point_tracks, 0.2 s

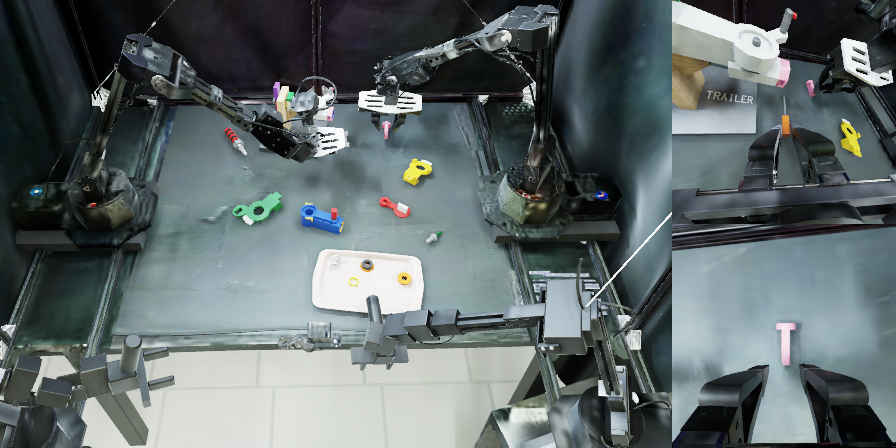R 128 -249 1483, -1 38 92, 100 7 -2, 27. L -14 -194 1411, 40 -18 90, 91 -8 -41, 9. Camera 1017, 0 -65 -76
0: (391.3, 97.6, 1.372)
1: (377.4, 124.6, 1.484)
2: (396.2, 125.8, 1.483)
10: (308.2, 146.0, 1.303)
11: (335.7, 142.4, 1.405)
12: (324.7, 144.0, 1.417)

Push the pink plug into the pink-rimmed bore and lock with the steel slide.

0: (390.4, 98.8, 1.381)
1: (377.4, 125.9, 1.492)
2: (396.2, 127.0, 1.490)
10: (308.4, 146.2, 1.303)
11: (334.1, 142.8, 1.407)
12: (326.6, 143.9, 1.415)
